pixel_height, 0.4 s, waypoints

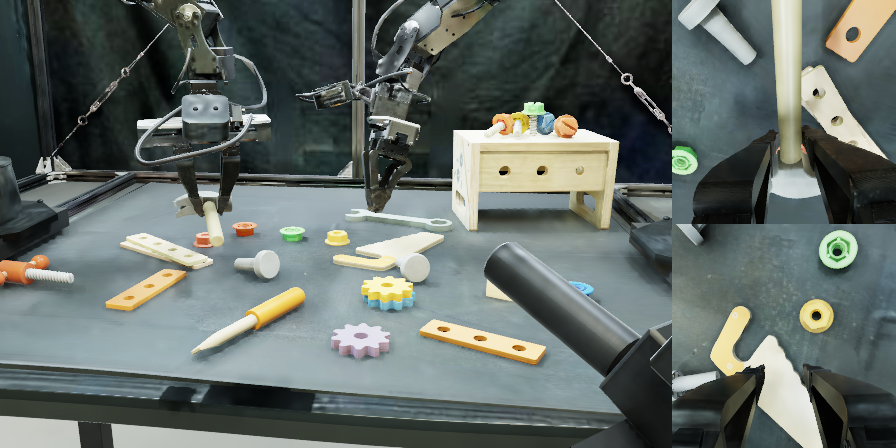R 50 209 833, -28 94 -19, -7 18 98, 28. L -153 199 776, -1 100 1, -97 0 -24, 14. Camera 270, 0 27 96, 100 0 0

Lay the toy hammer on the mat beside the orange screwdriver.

R375196059505516490499 L203221068500516499486
